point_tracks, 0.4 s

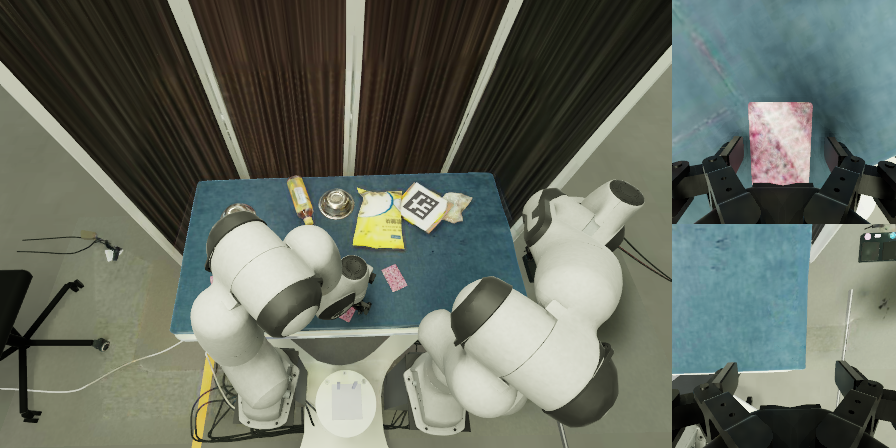R 586 92 1019, 1 48 88, 100 -3 1, 85. L 42 265 1192, 0 48 88, 88 42 -23, 72. Camera 1189, 0 -48 -88
0: (569.7, 238.0, 0.913)
1: (527.1, 257.5, 1.019)
2: (564.5, 256.5, 1.019)
10: (350.4, 293.6, 1.087)
11: (361.6, 311.8, 1.181)
12: (336.6, 298.7, 1.202)

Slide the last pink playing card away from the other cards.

0: (569.6, 238.0, 0.914)
1: (527.1, 257.5, 1.019)
2: (564.5, 256.4, 1.020)
10: (350.9, 288.8, 1.063)
11: (361.9, 308.2, 1.157)
12: (336.6, 294.7, 1.178)
